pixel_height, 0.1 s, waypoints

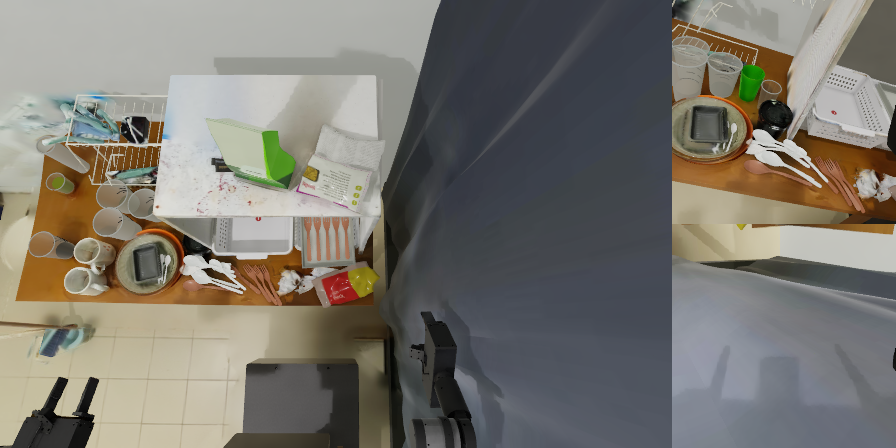R 221 975 -25, -1 83 56, -2 -56 83, 86. L -609 963 -142, 8 36 93, 95 -30 3, 86. Camera 1458, 0 97 25, 100 0 0

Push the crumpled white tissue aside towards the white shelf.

R427333484500500500500 L120369472486522501500
